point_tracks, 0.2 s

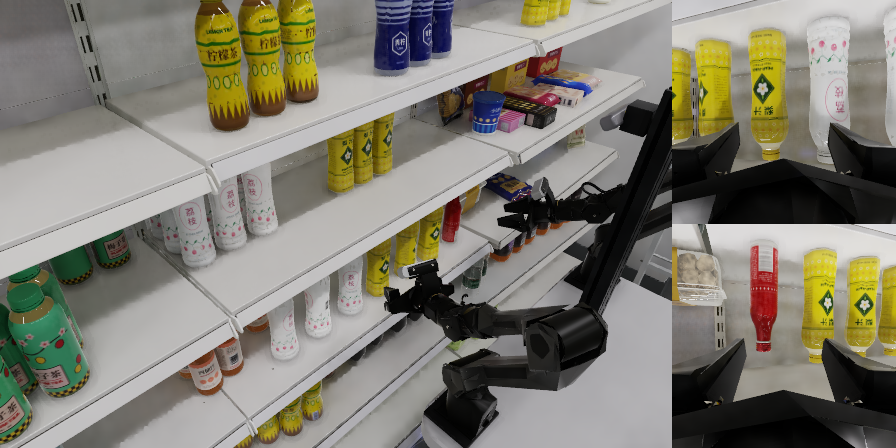R 465 -25 1349, -82 5 57, -47 51 -72, 70. L 154 145 1115, -37 -17 91, -92 21 -33, 78. Camera 928, 0 -81 -58
0: (552.2, 211.7, 1.281)
1: (508.8, 206.8, 1.382)
2: (501.7, 223.1, 1.317)
10: (432.9, 304.9, 1.006)
11: (384.8, 293.4, 1.099)
12: (422.7, 282.4, 1.132)

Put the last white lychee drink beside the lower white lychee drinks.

done
